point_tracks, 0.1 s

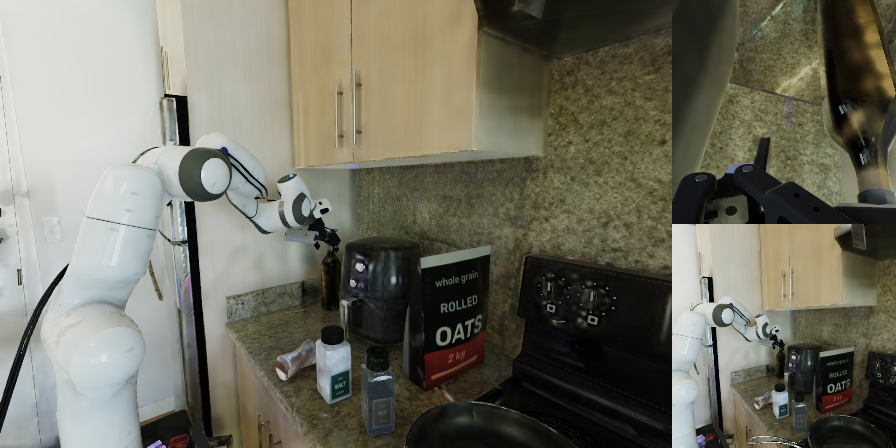R -31 100 1203, 37 72 59, -81 -7 59, 89. Camera 530, -2 -99 -14
0: (315.2, 227.9, 1.132)
1: (339.4, 251.6, 1.171)
2: (317.1, 248.3, 1.235)

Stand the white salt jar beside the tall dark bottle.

0: (311.6, 229.2, 1.079)
1: (335.9, 256.2, 1.109)
2: (313.4, 252.3, 1.176)
